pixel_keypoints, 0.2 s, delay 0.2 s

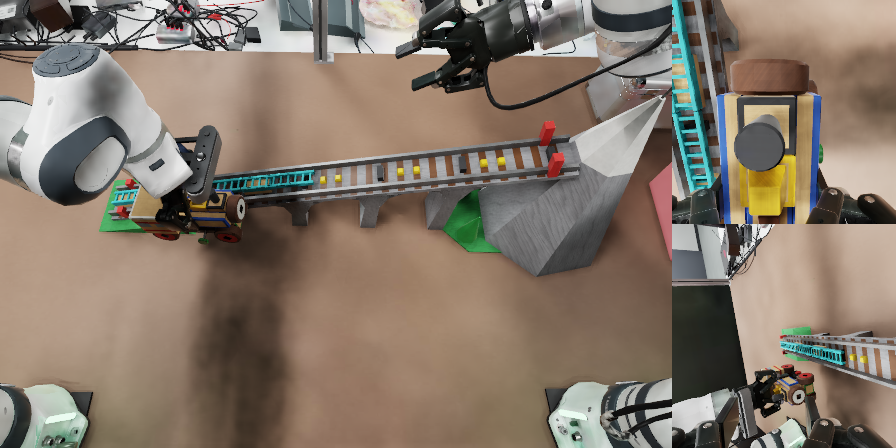R 113 -237 606, -85 18 49, 51 51 69, 58. L -261 -27 749, 10 44 89, -8 90 -44, 64. Camera 847, 3 -45 -89

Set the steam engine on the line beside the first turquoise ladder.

R655219500564239503582294497 L281372521319446528325417505
